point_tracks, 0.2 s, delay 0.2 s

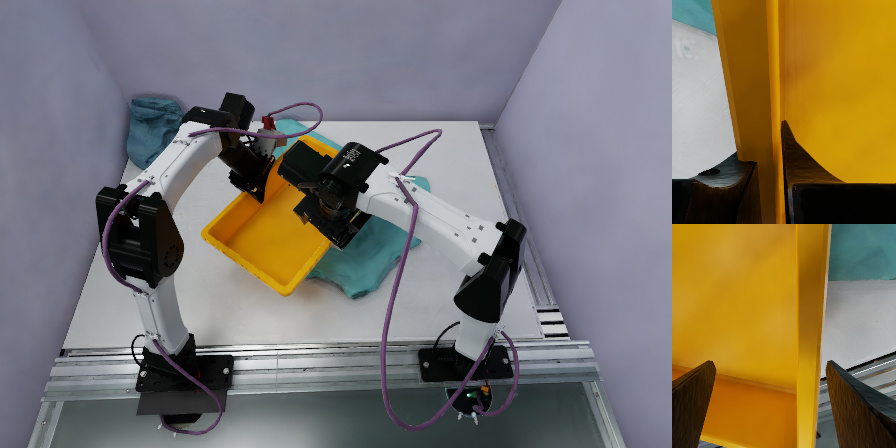R -29 11 733, -4 17 98, 76 64 -8, 69. L -182 -67 864, 33 35 88, 80 38 -46, 5. Camera 853, 1 -50 -86
0: (322.5, 218.5, 0.615)
1: (305.6, 215.6, 0.737)
2: (338.6, 243.5, 0.730)
10: (231.3, 172.7, 0.759)
11: (264.2, 198.2, 0.858)
12: (256.9, 194.6, 0.870)

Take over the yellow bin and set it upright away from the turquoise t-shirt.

0: (385.3, 215.4, 0.593)
1: (357.5, 214.1, 0.718)
2: (398.9, 246.0, 0.703)
10: (214.7, 162.7, 0.765)
11: (249.7, 194.1, 0.855)
12: (245.9, 190.1, 0.867)
